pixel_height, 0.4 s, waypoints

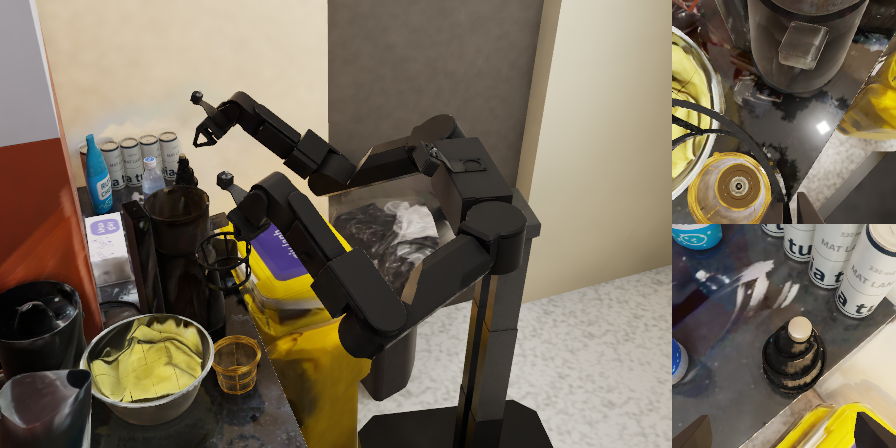R -378 1044 1953, -67 71 22, 30 -1 95, 62. L -197 923 1309, -45 83 33, 59 -1 81, 6. Base. Camera 1262, 0 56 83, 100 0 0

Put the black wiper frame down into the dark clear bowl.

R202138218500500500499 L218169428500491500494 B500500500
